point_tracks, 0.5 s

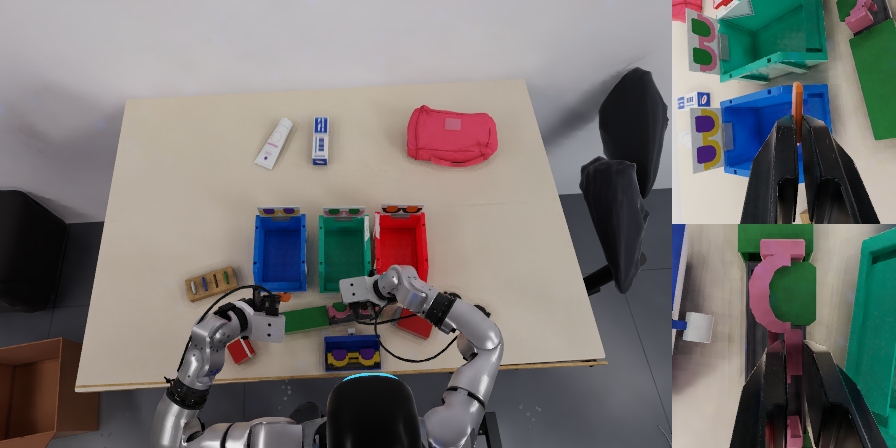R 41 182 1003, -54 44 72, -18 -89 42, 9. L -118 150 883, 56 -21 80, -8 95 30, 4. Camera 1035, 0 -41 -91
0: (387.4, 286.6, 0.917)
1: (355.5, 310.9, 0.997)
2: (353.0, 298.6, 1.009)
10: (231.4, 322.9, 0.787)
11: (276.4, 304.8, 0.887)
12: (276.9, 294.2, 0.880)

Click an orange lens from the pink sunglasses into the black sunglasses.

0: (376.2, 289.2, 0.918)
1: (354.5, 311.0, 1.012)
2: (352.8, 302.5, 1.020)
10: (231.4, 322.9, 0.787)
11: (276.5, 304.0, 0.886)
12: (276.9, 295.0, 0.880)
